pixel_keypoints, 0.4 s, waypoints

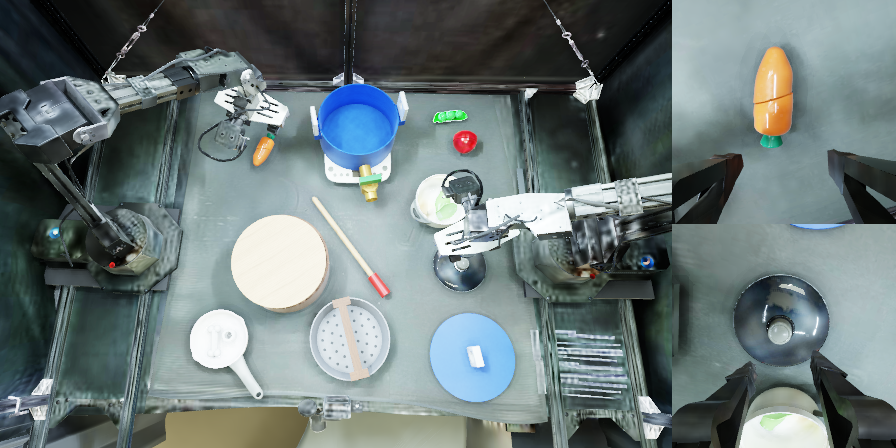R 264 60 864, 4 29 95, -97 25 -3, 45. L -169 -223 963, 0 29 96, -93 -36 11, 58. Camera 924, 0 -29 -96

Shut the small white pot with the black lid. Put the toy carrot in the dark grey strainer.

R651528497649544499615557497 L416324497412360497440375498
